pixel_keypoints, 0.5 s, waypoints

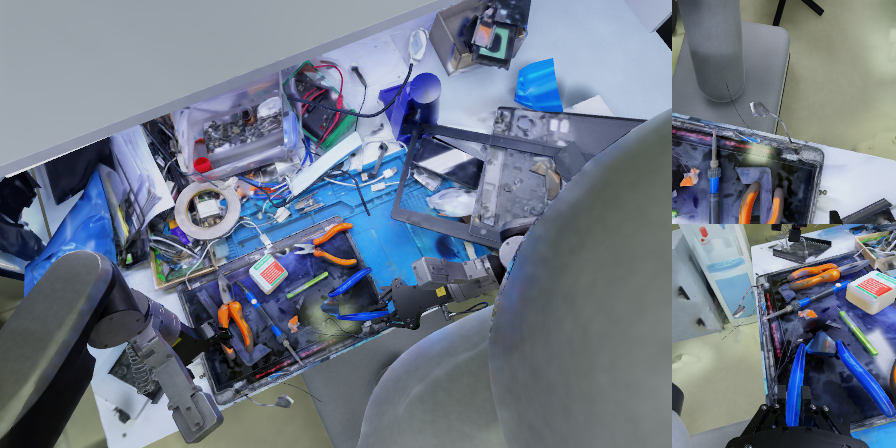R 73 158 761, -86 39 32, -24 -87 42, 14. L -206 213 689, 19 51 84, -77 61 -19, 67. Camera 819, 0 -28 -96

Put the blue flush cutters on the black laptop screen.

R603600509542643512539627504 L334666500348726500396670501
